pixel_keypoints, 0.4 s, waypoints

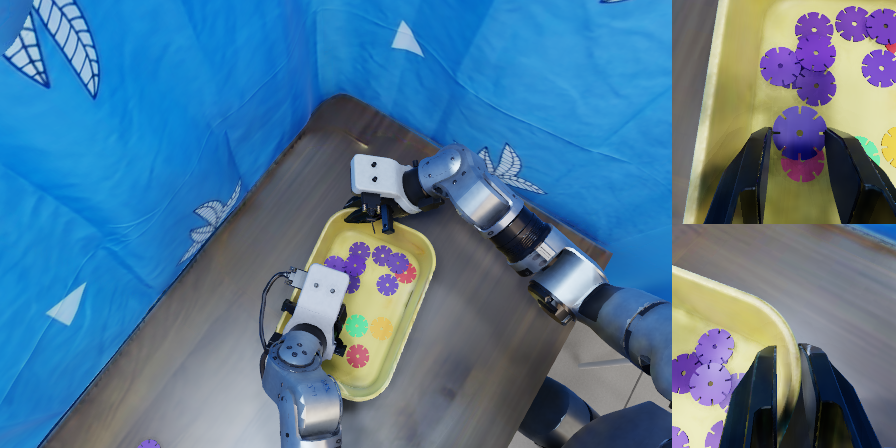R 22 -15 737, -74 29 61, -1 -91 42, 11. L -11 109 713, 23 -29 93, 94 33 -12, 30. Camera 755, 0 -31 -95

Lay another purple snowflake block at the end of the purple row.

R587444503516496506516477500 L454694424500621431467602430
